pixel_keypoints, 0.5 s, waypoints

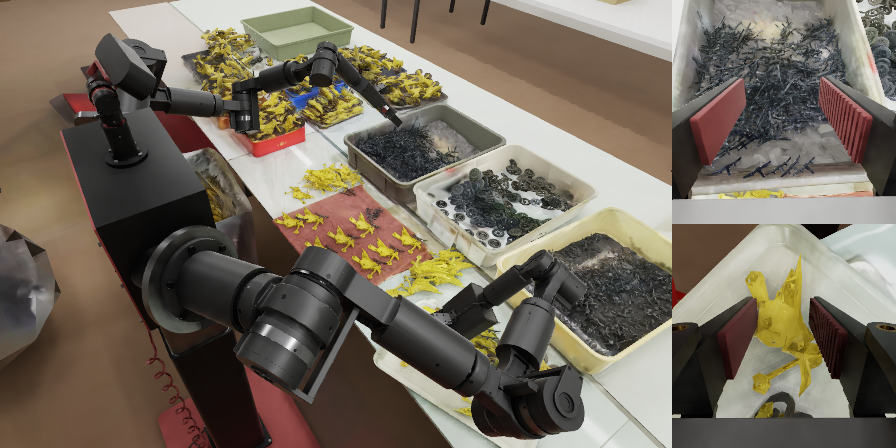R 194 304 1020, -55 64 54, -9 -69 72, 41. L 186 -348 1406, 59 32 74, 50 58 -64, 58. Camera 956, 1 -73 -69

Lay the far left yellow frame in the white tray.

R614656509583715503576672513 L537316505563354503547337507
